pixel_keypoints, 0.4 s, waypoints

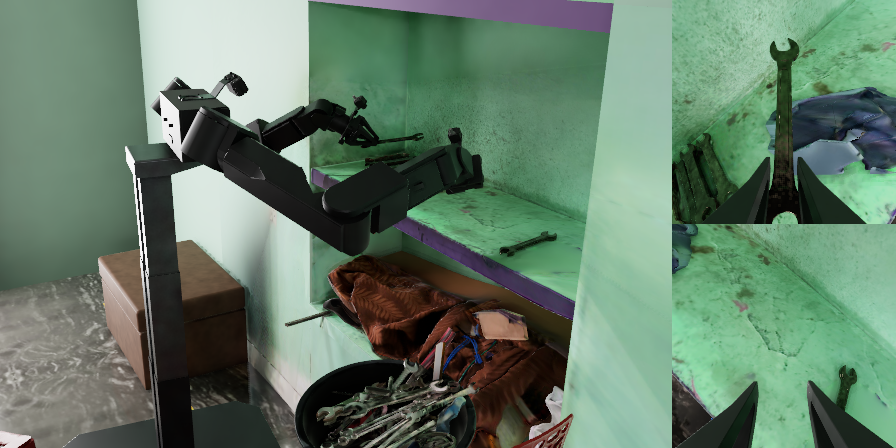R 312 -89 1696, 46 28 84, 88 -19 -43, 38. L 109 -239 2105, 89 45 13, -20 63 -75, 21. Camera 626, 0 -94 -34

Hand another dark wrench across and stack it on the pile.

R596374532592408532616386542 L517340480552375470555369461
